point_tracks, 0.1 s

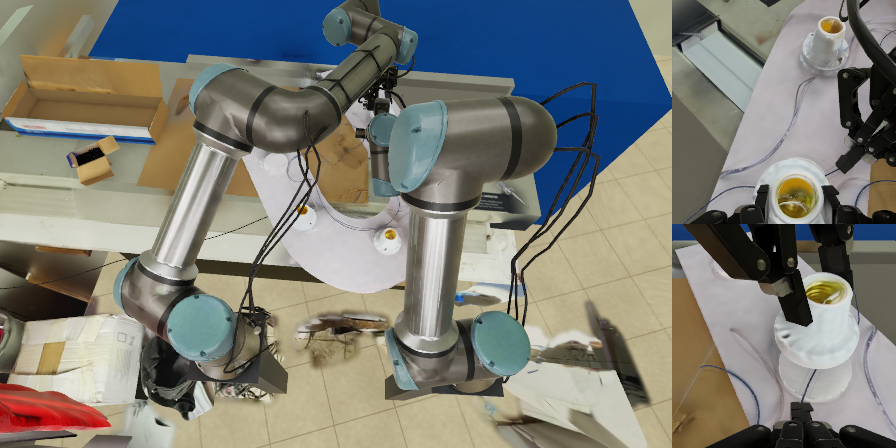R 121 -269 1158, 3 -18 98, 100 8 -2, 1. L 142 -363 1143, 26 72 65, -77 56 -32, 43. Camera 942, 2 -46 -89
0: (378.8, 133.7, 1.040)
1: (372.3, 135.7, 1.158)
2: (379.1, 136.2, 1.158)
10: (375.6, 64.3, 1.066)
11: (375.4, 108.6, 1.133)
12: (390.6, 99.1, 1.153)

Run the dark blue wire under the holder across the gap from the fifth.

0: (378.3, 133.6, 1.041)
1: (372.0, 135.7, 1.160)
2: (378.6, 136.2, 1.159)
10: (376.1, 69.2, 1.069)
11: (380.7, 109.9, 1.143)
12: (386.4, 106.3, 1.151)
